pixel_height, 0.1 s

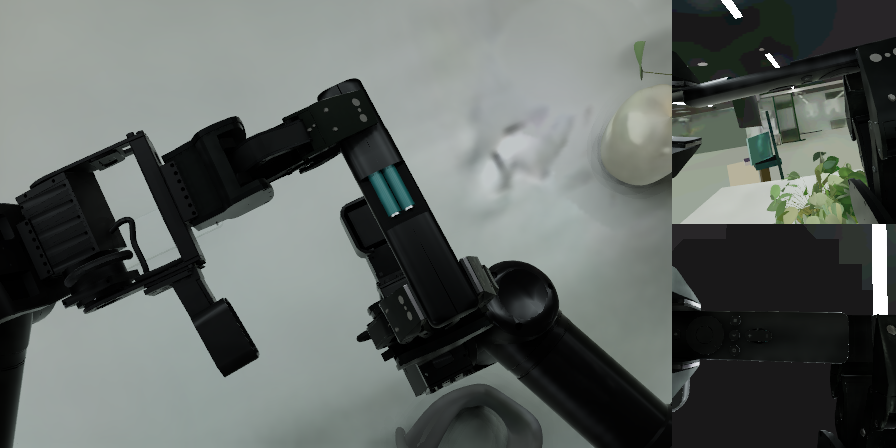R 73 566 96, -2 -100 4, -90 0 -43, 37. L 12 571 225, 90 -1 43, -7 98 16, 35. Camera 1089, 0 97 25, 100 0 0

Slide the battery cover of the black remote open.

R442293524500500500463 L348112515500499501499
